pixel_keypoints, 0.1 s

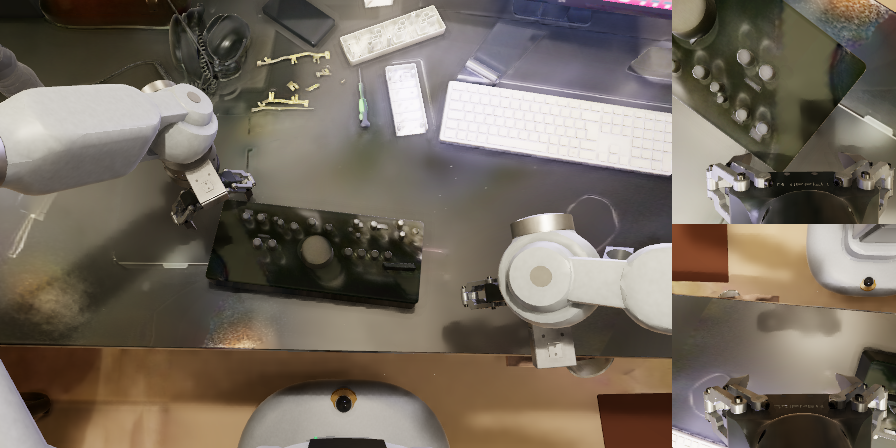R 256 104 805, 16 18 97, -98 12 14, 102. L -203 -15 984, 3 39 92, -86 47 -17, 102. Camera 962, -1 -29 -96

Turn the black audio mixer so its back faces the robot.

R687597500 L366461494352530493414484493
